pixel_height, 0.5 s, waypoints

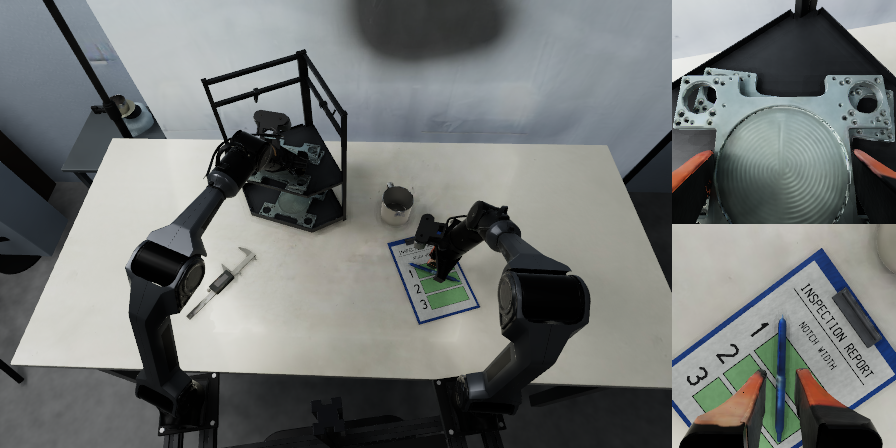R 221 852 412, -26 96 9, 38 2 92, 23. L -145 726 624, 14 81 58, 97 0 -23, 94. Camera 920, -2 86 52, 100 2 0

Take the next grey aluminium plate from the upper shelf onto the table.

R433260069500500500501 L281152224501500499488
